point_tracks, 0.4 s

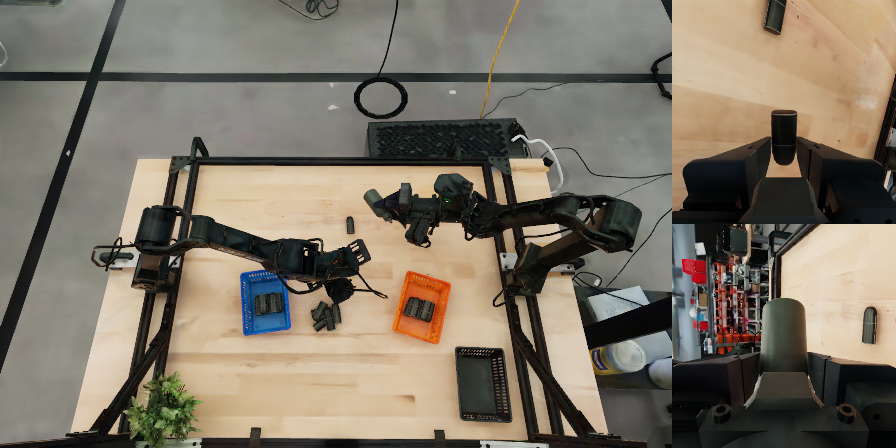R 106 -38 981, -94 -4 34, 31 37 88, 38. L 39 99 1010, 56 3 83, 74 -47 -48, 20. Camera 1031, 0 -41 -91
0: (430.4, 209.4, 0.940)
1: (377.3, 203.2, 0.956)
2: (382.4, 212.8, 1.007)
10: (323.7, 266.7, 0.910)
11: (357.8, 260.4, 1.001)
12: (345.7, 267.2, 1.020)

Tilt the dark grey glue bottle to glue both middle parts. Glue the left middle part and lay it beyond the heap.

0: (438.9, 210.0, 0.927)
1: (387.8, 206.3, 0.973)
2: (389.8, 211.3, 0.988)
10: (328.0, 266.9, 0.902)
11: (350.4, 268.1, 1.009)
12: (344.3, 273.0, 1.013)
